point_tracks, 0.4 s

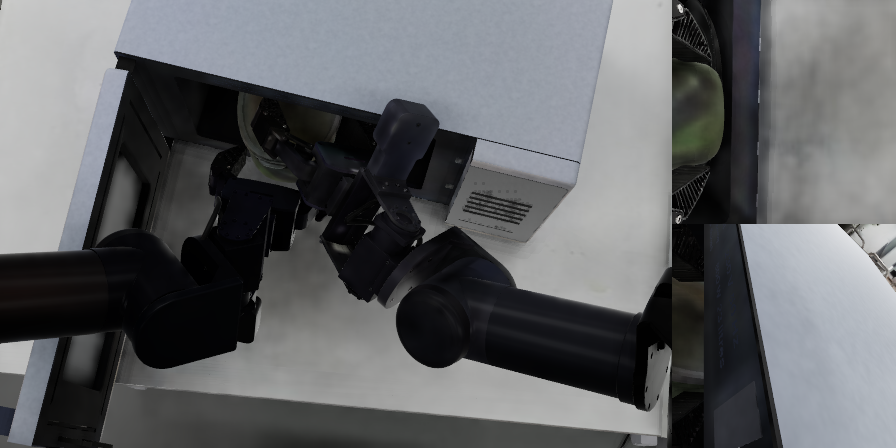R -35 -135 1095, -33 -66 67, 84 11 52, 93. L -63 -72 1138, 16 -49 85, -97 -22 5, 89. Camera 1174, 0 -25 -97
0: (340.2, 171.9, 1.014)
1: (261.6, 97.2, 1.065)
2: (346.8, 114.8, 1.124)
10: (260.4, 212.7, 1.035)
11: (238.6, 154.0, 1.141)
12: (327.8, 173.7, 1.135)

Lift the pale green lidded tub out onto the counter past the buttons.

0: (331.7, 176.4, 0.998)
1: (250.7, 101.3, 1.048)
2: (336.2, 117.1, 1.108)
10: (261.1, 215.3, 1.025)
11: (248.3, 157.2, 1.130)
12: (321.9, 173.9, 1.125)
